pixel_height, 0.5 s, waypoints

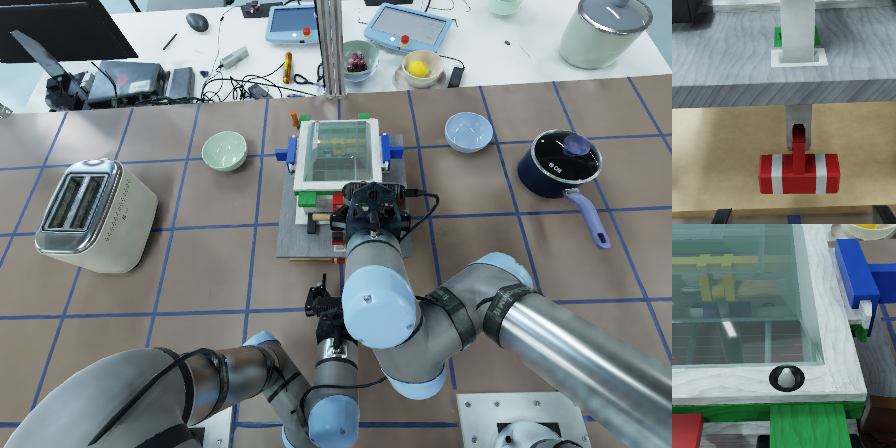R 32 538 284, 2 65 76, 100 0 -2, 35. L -30 705 183, 2 49 87, 100 0 -2, 66. Camera 795, -5 91 41, 100 6 0

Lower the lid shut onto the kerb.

R368206252500500500465 L340279090500500500499
